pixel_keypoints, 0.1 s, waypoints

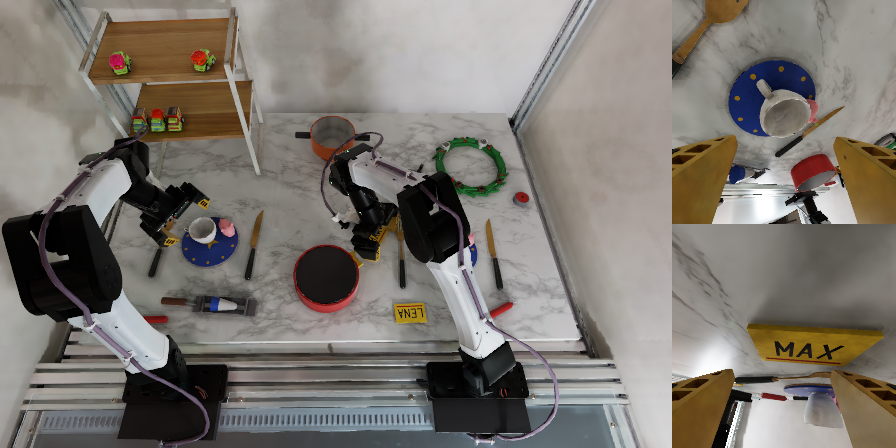R 119 45 934, 38 70 61, 48 -71 52, 89. L -339 -5 872, 29 36 89, 63 -77 10, 88. Camera 850, 1 -50 -86

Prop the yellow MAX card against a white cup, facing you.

R528467508528541526548489520 L317465501371468501338525500
